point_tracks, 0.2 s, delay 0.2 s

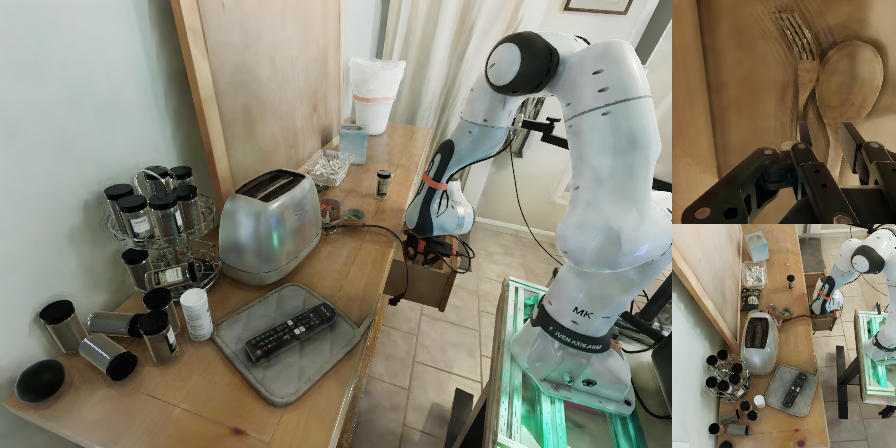R 275 146 1107, -9 81 57, -94 -26 21, 28. Camera 795, 5 -84 -54
0: (425.6, 239.3, 1.038)
1: (423.9, 269.1, 1.102)
2: (409.7, 265.1, 1.112)

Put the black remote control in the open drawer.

0: (439.8, 210.4, 0.969)
1: (438.2, 244.4, 1.030)
2: (423.1, 240.8, 1.040)
